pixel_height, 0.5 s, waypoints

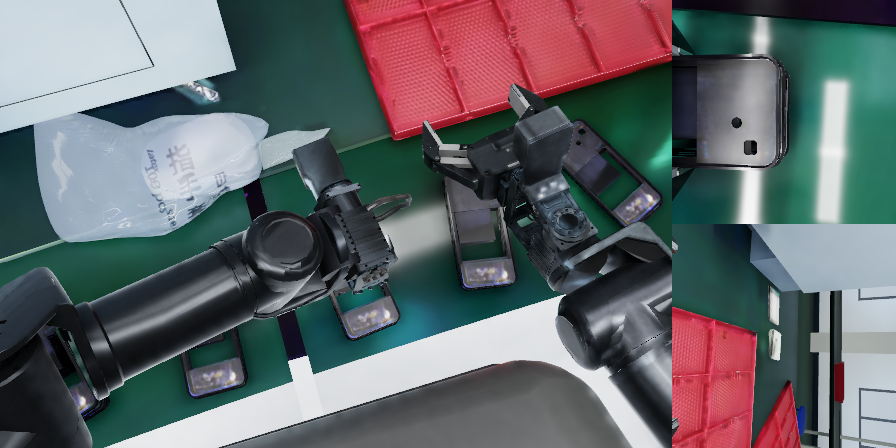R 149 747 368, -39 25 89, 91 0 41, 107. L 19 882 189, 0 100 0, 93 0 38, 73. Camera 907, 0 96 28, 100 0 0

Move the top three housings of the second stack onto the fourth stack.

R462102160500500500500 L350274019500500500519
